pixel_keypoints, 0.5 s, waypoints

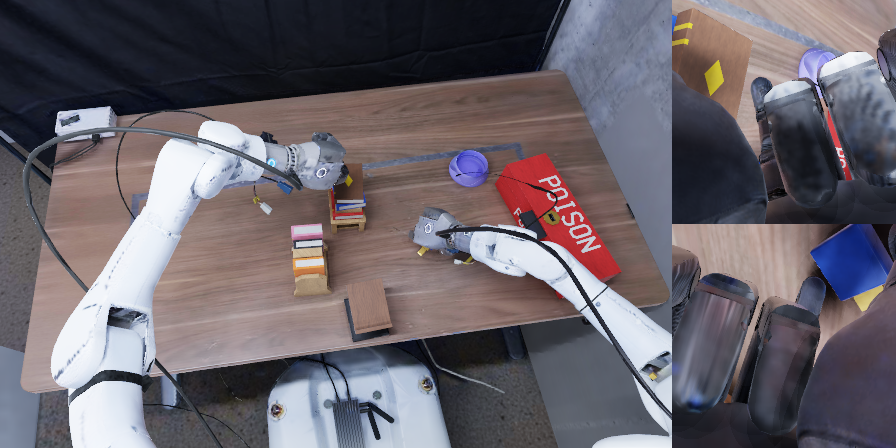R 237 40 1119, 30 7 95, 75 60 -29, 45, tips -56 -138 240, -52 -192 241, -25 -147 137, -3 -149 134, 15 -155 126. L -35 -131 950, 0 -49 87, 100 0 0, 79, tips -83 121 228, -86 216 227, -35 153 129, -16 156 127, 5 164 120. Camera 1038, 0 -44 -90

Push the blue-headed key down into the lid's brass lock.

R596507476586503480610531478t500499500i500501500m500500500 L482442500508407500458407500t500500500i500500500
